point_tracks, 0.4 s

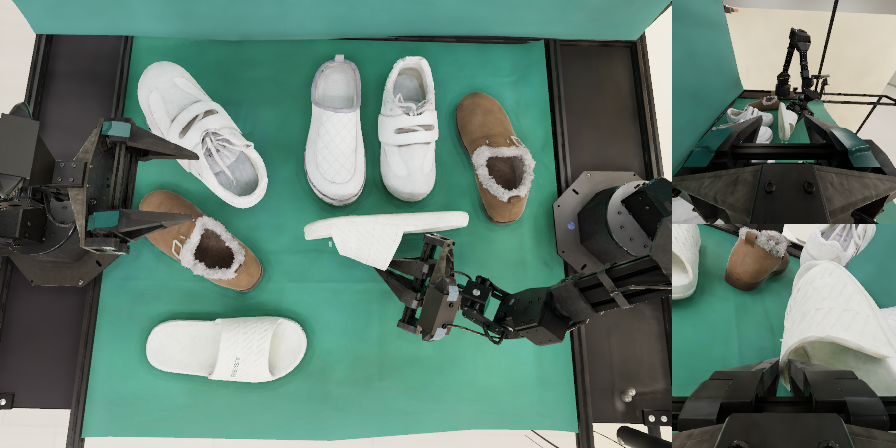R 73 67 715, -84 -31 44, 25 -95 -19, 4. L -176 -45 513, 100 3 5, -1 97 -25, 69. Camera 767, 0 -21 -98
0: (451.9, 293.5, 0.662)
1: (378.9, 272.3, 0.717)
2: (383.0, 258.2, 0.713)
10: (78.0, 181.8, 0.506)
11: (180.8, 222.2, 0.502)
12: (188.3, 149.8, 0.524)

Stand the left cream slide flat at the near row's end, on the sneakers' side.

0: (458.1, 291.5, 0.636)
1: (382.0, 268.3, 0.690)
2: (385.5, 256.3, 0.687)
